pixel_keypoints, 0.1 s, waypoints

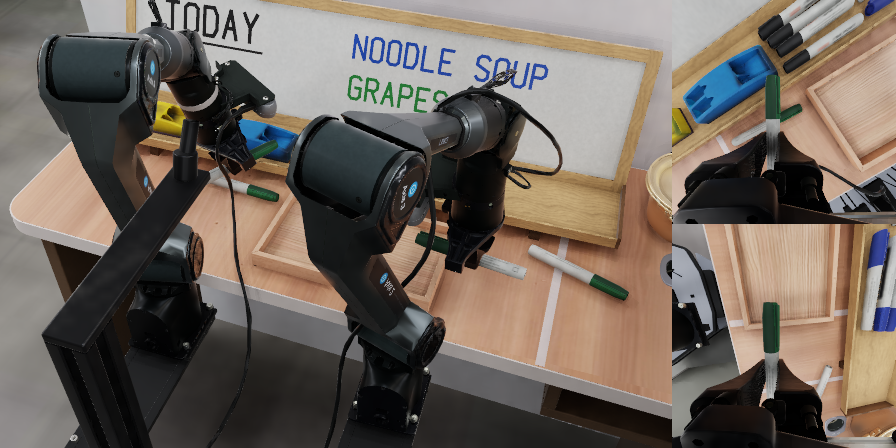R 171 38 952, 4 66 75, 43 -69 58, 16. L -153 -93 1109, 20 53 82, 62 58 -52, 15. Camera 765, 0 -73 -68

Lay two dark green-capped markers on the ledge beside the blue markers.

R664463474650565485655547475 L419328493447410499441397492
